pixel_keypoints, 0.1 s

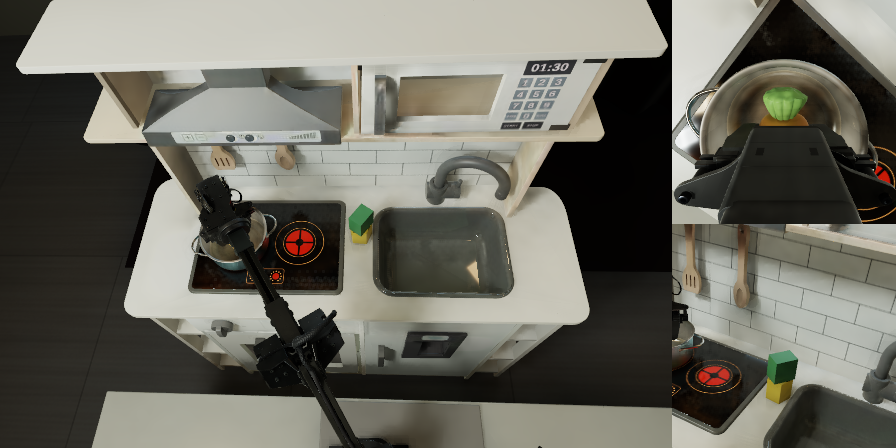R -185 13 795, -3 39 92, 79 -56 26, 37. Camera 797, -7 -49 -87

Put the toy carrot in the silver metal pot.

R385472519394520521403510509
